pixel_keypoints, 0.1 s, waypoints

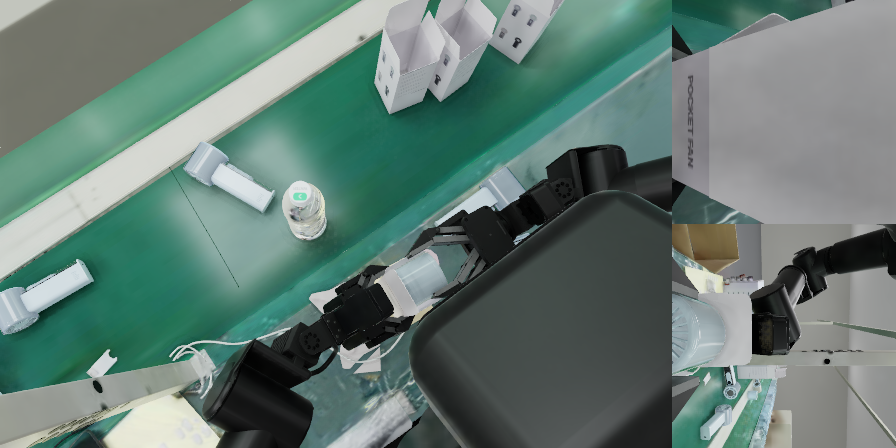R 125 68 750, -86 48 -16, -50 -85 17, 57. L 96 109 856, 71 -29 64, 50 85 -17, 69. Camera 950, 0 -20 -98

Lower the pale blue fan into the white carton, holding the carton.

R659514504597593507583559498 L507650500568622504552584496
